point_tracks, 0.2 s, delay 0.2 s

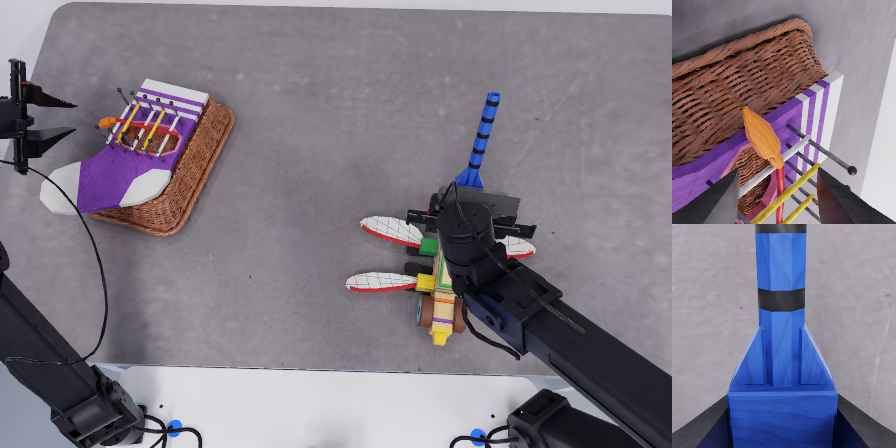R 194 -47 746, 14 -63 76, 99 14 -7, 40. L -436 -174 819, 55 -21 81, 20 -91 -37, 36. Camera 824, 0 -39 -92
0: (471.5, 246.1, 0.654)
1: (446.0, 190.0, 0.748)
2: (486.4, 195.4, 0.744)
10: (-11.9, 120.3, 0.722)
11: (69.8, 100.5, 0.809)
12: (69.5, 134.2, 0.830)

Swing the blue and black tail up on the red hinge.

0: (467.3, 265.7, 0.660)
1: (446.8, 195.1, 0.735)
2: (486.5, 200.6, 0.732)
10: (-11.8, 120.3, 0.722)
11: (69.8, 100.4, 0.809)
12: (69.6, 134.3, 0.830)
